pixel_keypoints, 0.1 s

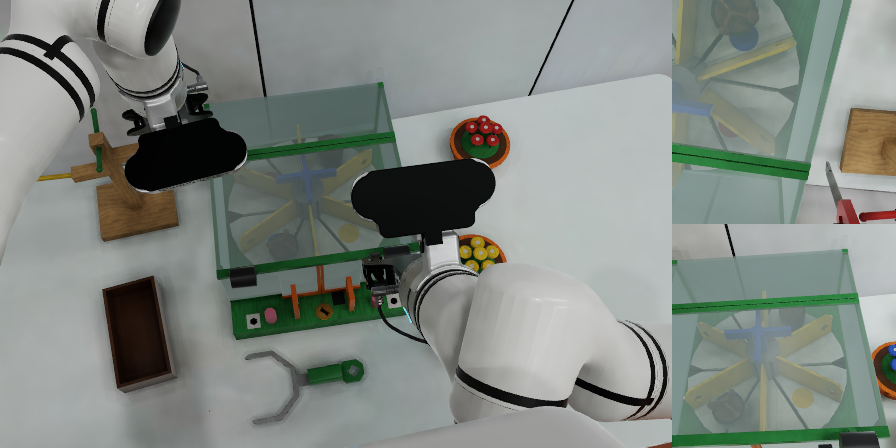R 67 36 651, -8 -12 99, 99 -13 6, 45. L -183 -108 731, -13 11 99, -95 27 -15, 7. Camera 782, 0 -43 -90

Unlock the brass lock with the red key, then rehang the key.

R592590501536560501595548500 L319312511329363510347358508
